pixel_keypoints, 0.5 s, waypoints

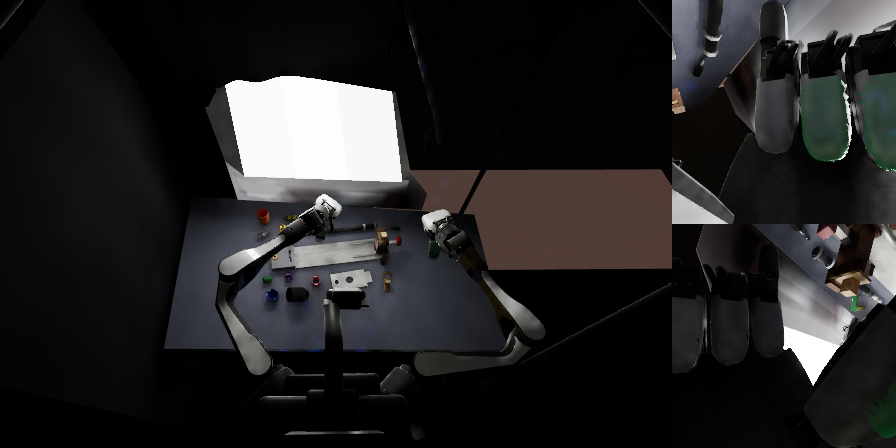R 334 67 1303, -32 57 76, -1 80 -60, 95, tips 25 135 70, 27 12 78, 19 75 5, 35 73 -7, 50 72 -24. L -49 16 1384, 26 67 70, 28 -74 61, 88, tips 34 -136 65, 37 -21 72, 19 -76 8, 34 -74 -5, 46 -74 -24. Camera 1294, 1 -54 -84

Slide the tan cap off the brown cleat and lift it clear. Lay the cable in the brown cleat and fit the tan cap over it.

R614505501598517503601556500 L483470525492490523487518525i500501500
